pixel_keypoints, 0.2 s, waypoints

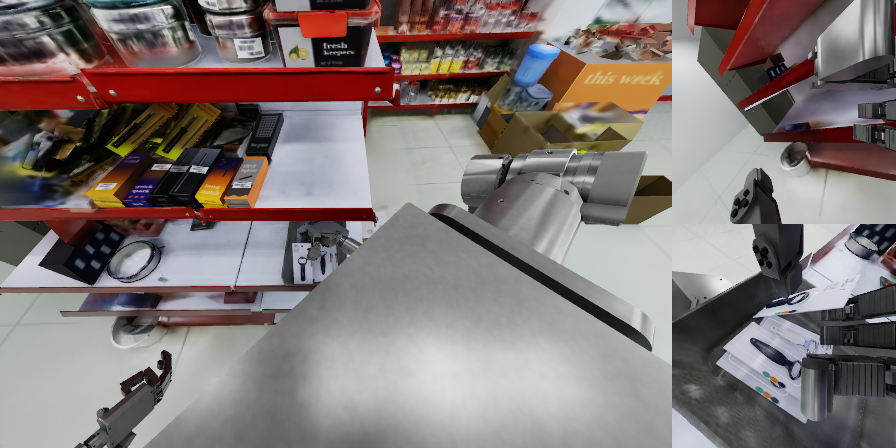R -97 101 784, -43 81 41, 24 54 -81, 34, tips -59 -69 135, -66 -109 131, -43 -128 132, -6 -90 64. L -642 502 672, -91 -6 40, 35 -62 70, 129, tips -62 47 147, -94 191 126, -74 219 119, -11 105 32. Base. Head -45 55. Camera 797, -2 -58 -81

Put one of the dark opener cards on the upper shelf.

R485512462472537492473558486t500500500i500500500m500500500r500500500 L315765499316704500267787500t500500500i500500500m500500500r500500500 B500500500 E500500
